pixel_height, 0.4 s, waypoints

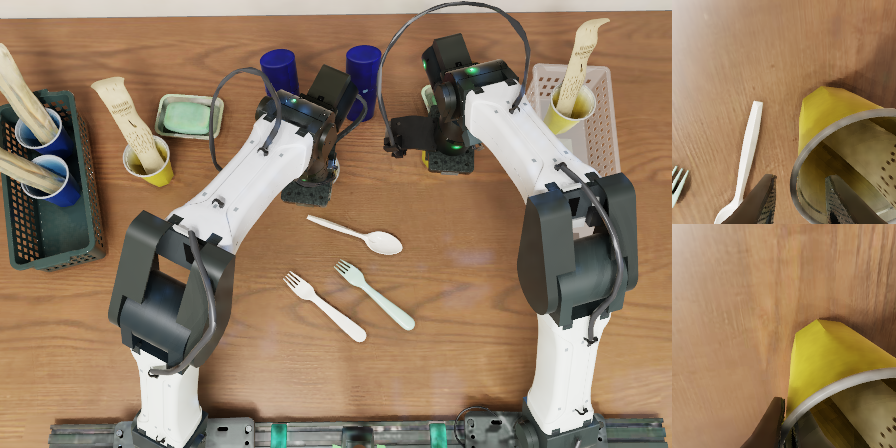R 169 830 390, 1 100 9, 7 -9 99, 5. L -39 807 333, 2 99 11, 13 -11 99, 25. Camera 900, 0 95 32, 100 0 0

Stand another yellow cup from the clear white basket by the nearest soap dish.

R442158070500500500495 L312188072499498500487
